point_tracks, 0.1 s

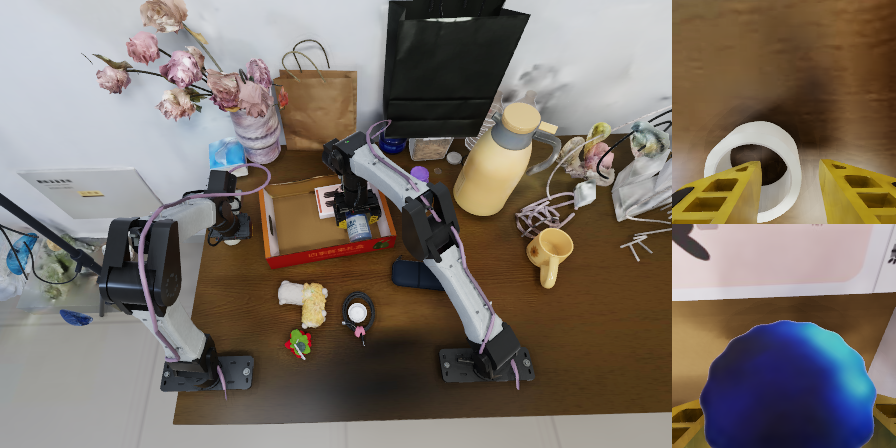R 55 -5 1005, 6 67 74, 98 -16 6, 58. L -264 22 1018, 0 23 97, 100 -8 2, 33. Camera 919, -2 -49 -87
0: (355.7, 188.9, 0.916)
1: (342.4, 224.6, 1.003)
2: (371.2, 219.8, 1.008)
10: (224.6, 221.8, 0.901)
11: (247.3, 231.5, 1.018)
12: (227.7, 233.0, 1.017)

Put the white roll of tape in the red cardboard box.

0: (356.1, 190.8, 0.921)
1: (344.0, 227.2, 1.005)
2: (371.4, 222.3, 1.010)
10: (224.5, 222.3, 0.902)
11: (247.3, 232.2, 1.019)
12: (227.8, 233.7, 1.019)
